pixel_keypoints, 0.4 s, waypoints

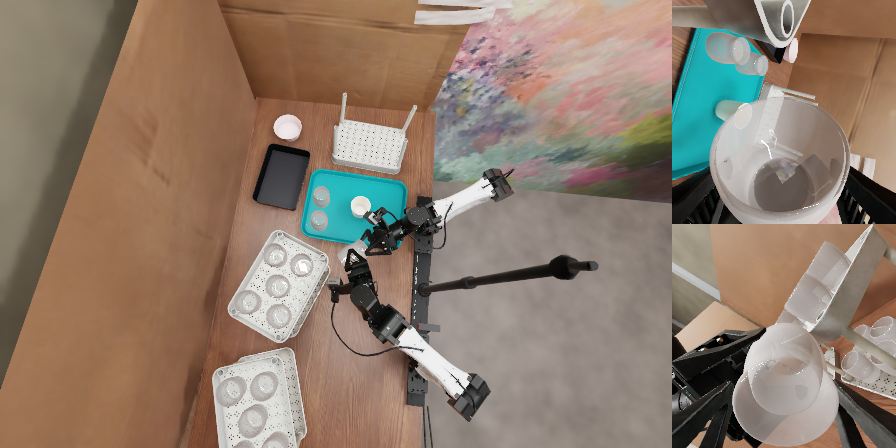R 84 80 1030, -86 45 -26, -36 -15 92, 65. L 53 106 1016, -24 -74 63, -22 -59 -78, 70. Camera 1310, 0 -27 -96

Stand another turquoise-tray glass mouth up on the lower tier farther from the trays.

R558512500535544492520533507 L528603502515544509519561494
